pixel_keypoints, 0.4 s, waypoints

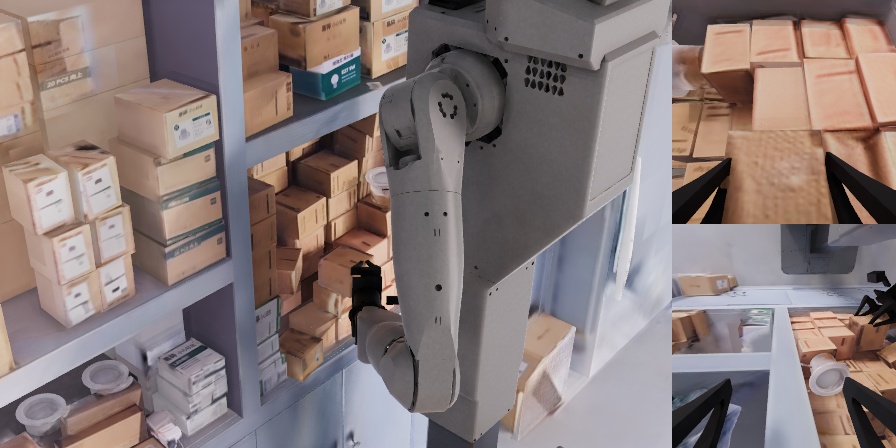R 289 -242 2031, -3 89 46, -69 32 -65, 90. L 67 120 2061, -1 -47 88, 0 88 47, 72. Camera 1284, 0 -87 -49

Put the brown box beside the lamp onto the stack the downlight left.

R632265500640332499613349501 L531619500528599499529552500
